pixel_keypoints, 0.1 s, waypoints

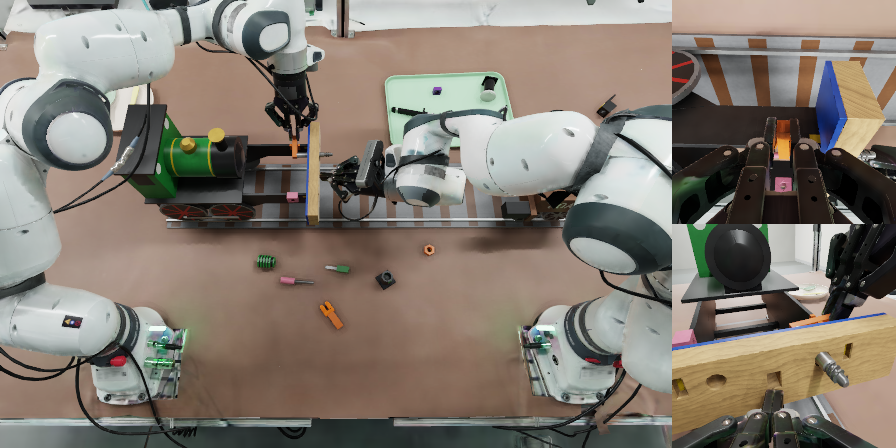R -27 -122 1025, -88 -12 46, 30 -90 32, 0. L -106 -228 1022, 0 71 71, 100 -1 1, 11. Camera 1039, -1 -35 -94

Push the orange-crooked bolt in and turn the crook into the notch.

R530436500487434500488428498 L456305523463372514456372515
